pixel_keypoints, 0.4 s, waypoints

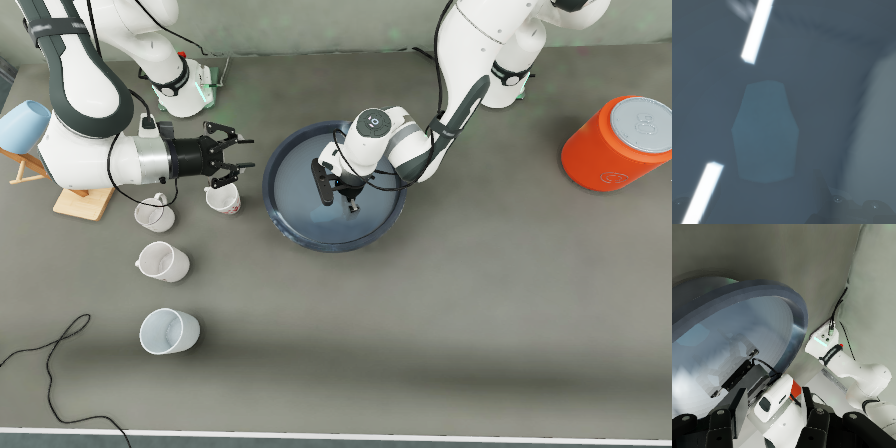R -195 -159 753, 78 -19 59, 5 -93 -37, 49. L 11 -55 978, -20 40 89, -31 -89 34, 79. Camera 936, -5 -34 -94

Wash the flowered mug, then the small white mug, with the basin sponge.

R359400500415415498413373502 L510449523496458520505501520
